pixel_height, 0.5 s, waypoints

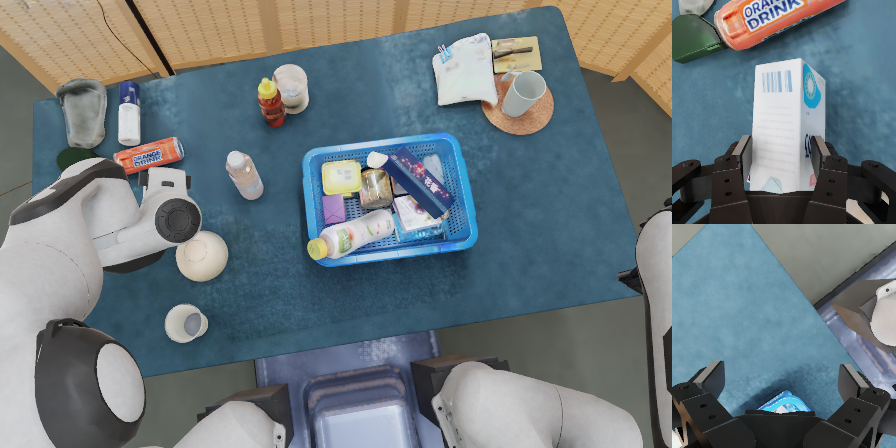R 450 675 135, 0 100 1, -52 1 -86, 85. L -392 955 279, -46 84 29, 89 46 8, 43. Camera 1044, 0 97 26, 100 0 0

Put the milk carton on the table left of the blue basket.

R637252369499499500500 L151209071503501503479
